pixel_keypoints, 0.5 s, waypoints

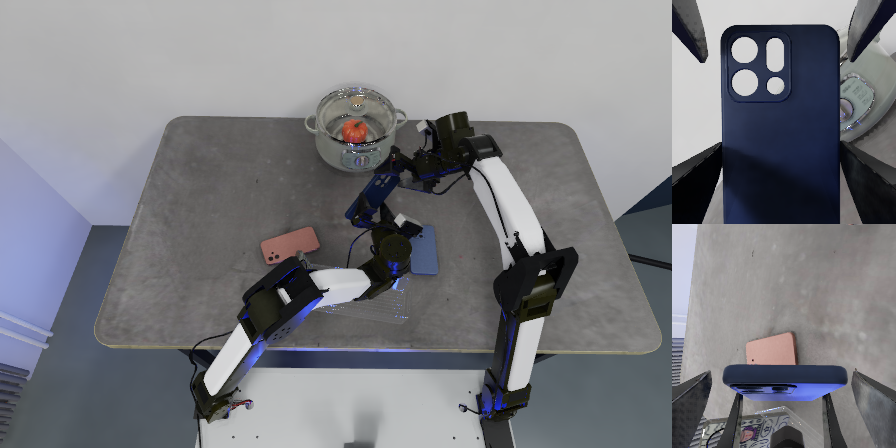R 124 -106 873, -72 15 68, 69 24 68, 87. L 86 -53 896, -21 -83 51, 70 24 67, 71. Camera 925, 1 -52 -86

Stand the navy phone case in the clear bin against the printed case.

R599413503538420502568443506 L550531500543471485530462516
